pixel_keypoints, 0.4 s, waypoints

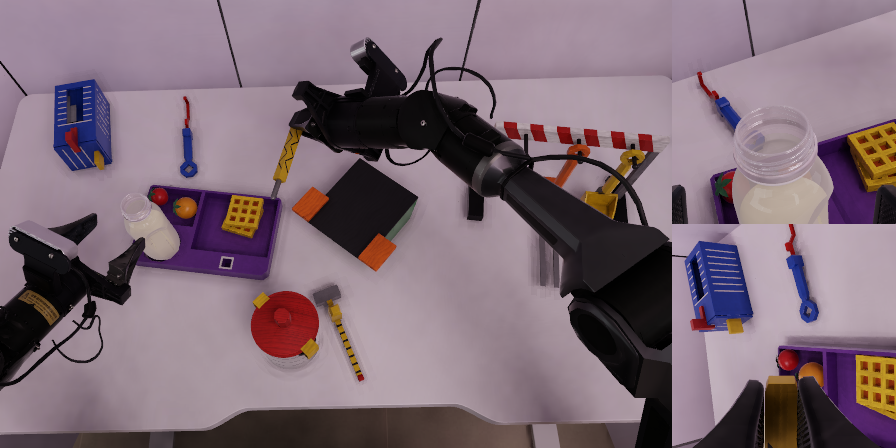R -40 -131 755, -66 -12 74, 62 46 63, 11. L -297 15 778, 38 -61 69, 90 42 -12, 69. Camera 850, -3 -44 -90

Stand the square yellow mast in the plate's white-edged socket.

R511318482436300475445318467 L229586443313492442266462434
